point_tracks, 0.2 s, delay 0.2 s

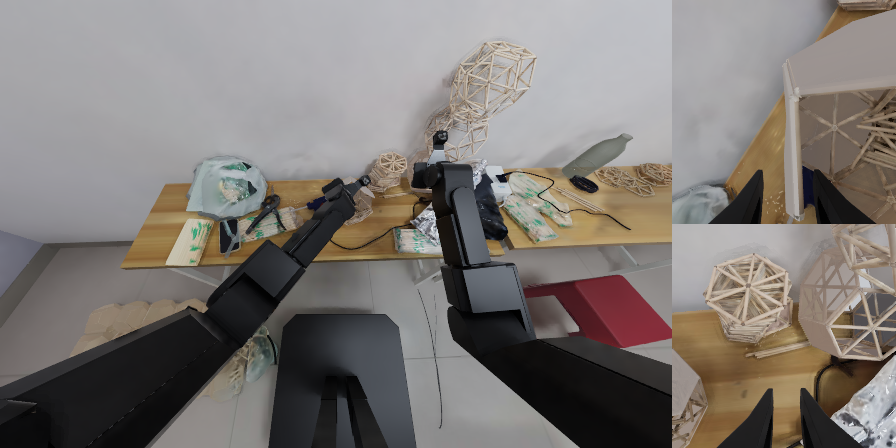R 259 -150 574, 5 -28 96, 100 4 -4, 16. L 5 -119 654, -5 -41 91, 54 75 37, 31. Base. Camera 659, 0 -50 -87
0: (439.6, 176.4, 0.459)
1: (414.8, 174.7, 0.575)
2: (426.9, 175.0, 0.573)
10: (339.8, 200.2, 0.545)
11: (341.2, 195.8, 0.664)
12: (333.3, 183.9, 0.645)
base: (0.000, 0.000, 0.000)

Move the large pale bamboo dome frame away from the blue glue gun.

0: (439.5, 176.3, 0.459)
1: (414.7, 174.6, 0.575)
2: (426.9, 174.9, 0.573)
10: (340.3, 199.3, 0.539)
11: (341.3, 195.4, 0.658)
12: (333.2, 182.9, 0.638)
